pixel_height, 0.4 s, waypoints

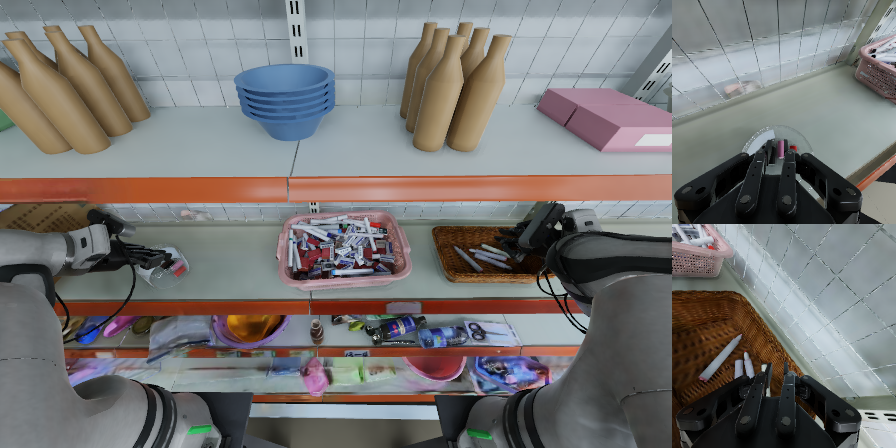R 489 541 482, -24 61 75, 62 -50 60, 23. L -494 552 422, 30 76 58, 89 0 -46, 24. Camera 622, 0 71 70, 100 1 0

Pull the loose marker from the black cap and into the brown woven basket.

R533248126502491497501 L125265130498497502499
